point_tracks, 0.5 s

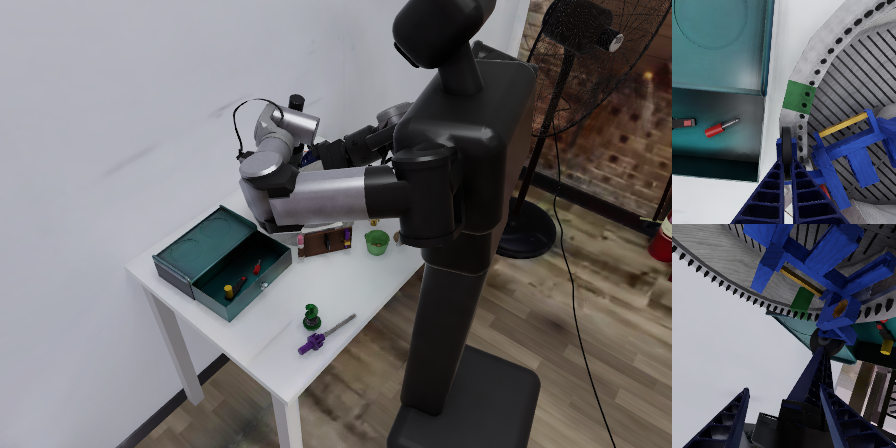R -96 -116 1320, -83 37 42, 26 92 -30, 59. L -159 -45 1329, -24 60 76, 48 -61 63, 8. Camera 1044, 1 -72 -70
0: (337.5, 159.6, 1.271)
1: (295.5, 165.7, 1.332)
2: (302.8, 192.9, 1.309)
10: (282.3, 176.0, 1.237)
11: (278.0, 203.9, 1.338)
12: (272.1, 210.1, 1.320)

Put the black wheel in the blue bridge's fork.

0: (337.6, 159.7, 1.270)
1: (295.6, 165.8, 1.332)
2: (302.8, 192.9, 1.308)
10: (282.2, 177.5, 1.240)
11: (279.4, 203.8, 1.344)
12: (270.7, 212.8, 1.319)
